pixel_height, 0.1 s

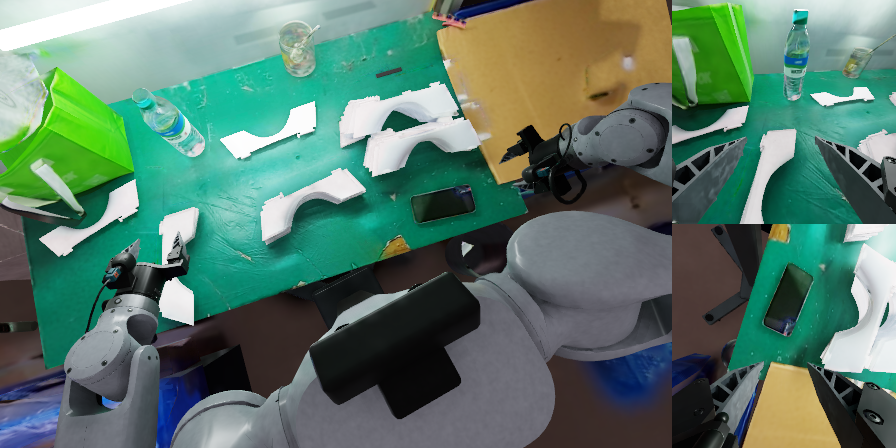R 366 670 227, -23 97 7, -55 -19 81, 52. L -349 655 80, -15 60 79, 98 -2 20, 78. Camera 796, 0 98 17, 100 0 0

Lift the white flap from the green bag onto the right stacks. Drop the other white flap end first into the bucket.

R481162141493502506499 L160242141
